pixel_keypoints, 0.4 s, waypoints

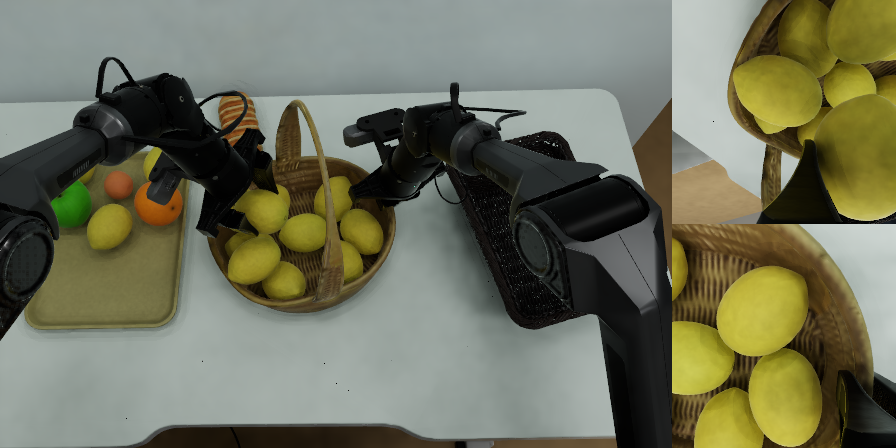R 76 -36 905, -16 37 91, 91 -30 28, 8. L -103 -20 786, 35 45 82, 37 -87 32, 55. Camera 849, 2 -47 -88

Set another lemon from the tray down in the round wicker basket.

R573417503546477502559471500 L441460557477494554463550557
